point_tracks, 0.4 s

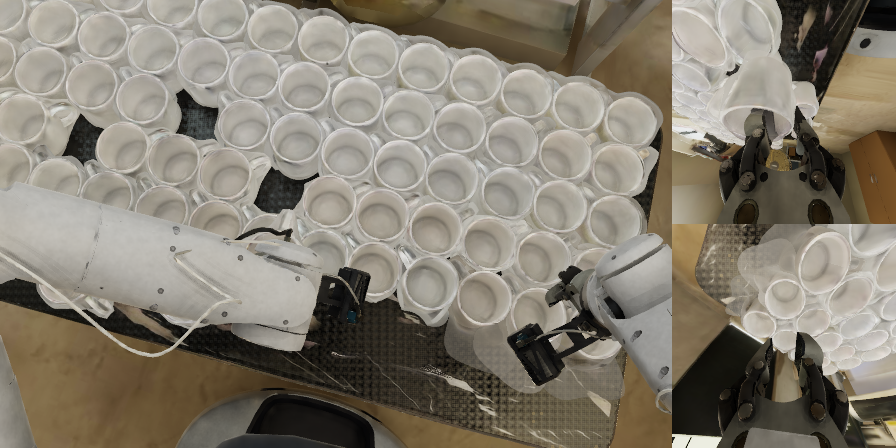R 320 112 933, 0 19 98, -53 -83 16, 30. L -94 82 943, -14 3 99, -25 97 -7, 20. Camera 1144, 0 -19 -98
0: (605.1, 298.7, 0.815)
1: (581.8, 321.8, 0.929)
2: (560.4, 290.4, 0.937)
10: (271.7, 288.8, 0.824)
11: (263.9, 297.5, 0.942)
12: (271.4, 269.6, 0.944)

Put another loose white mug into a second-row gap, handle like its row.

0: (605.0, 298.7, 0.815)
1: (582.0, 322.0, 0.929)
2: (560.2, 290.1, 0.937)
10: (250.7, 246.4, 0.834)
11: (250.7, 248.8, 0.954)
12: (263.1, 228.8, 0.953)
